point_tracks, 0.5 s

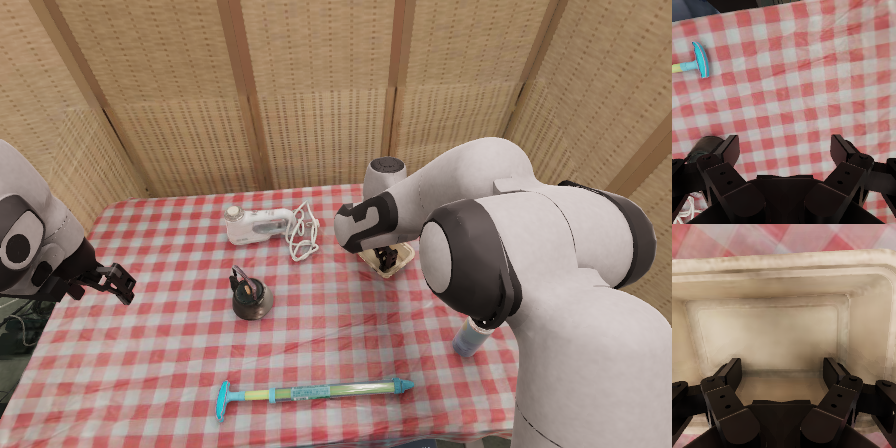R 98 93 998, -2 65 76, 62 60 -50, 75. L -411 128 652, 0 65 76, -99 -8 7, 85. Camera 834, 0 -65 -76
0: (376.7, 229.8, 0.907)
1: (360.6, 247.1, 1.021)
2: (384.2, 269.9, 0.974)
10: (65.6, 257.5, 0.561)
11: (75.5, 293.8, 0.656)
12: (132.1, 299.3, 0.649)

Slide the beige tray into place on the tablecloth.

0: (352.7, 251.2, 0.859)
1: (339.7, 266.5, 0.975)
2: (362.8, 291.7, 0.926)
10: (65.6, 257.5, 0.561)
11: (75.7, 293.9, 0.656)
12: (132.0, 299.3, 0.649)
